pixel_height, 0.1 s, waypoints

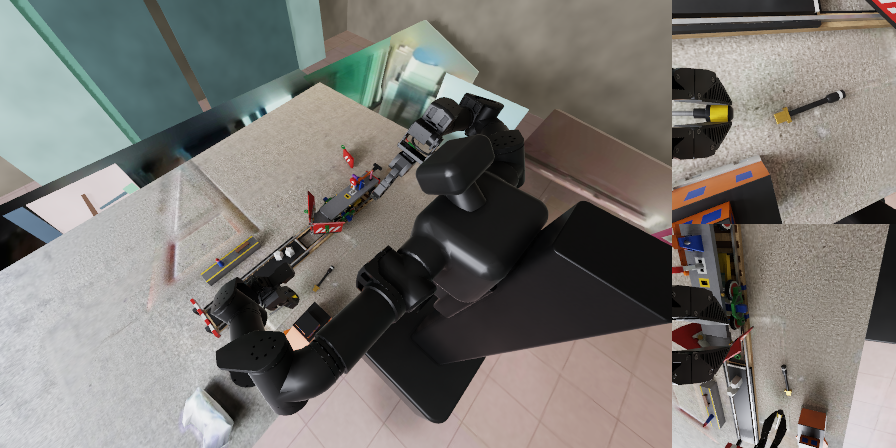R 138 731 566, -46 87 -18, -52 -43 -74, 27. L -163 956 269, 31 93 19, 55 -1 -83, 20. Camera 996, -1 85 52, 100 1 0

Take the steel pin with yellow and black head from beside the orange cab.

R377195265500500500501 L296290078501488502480
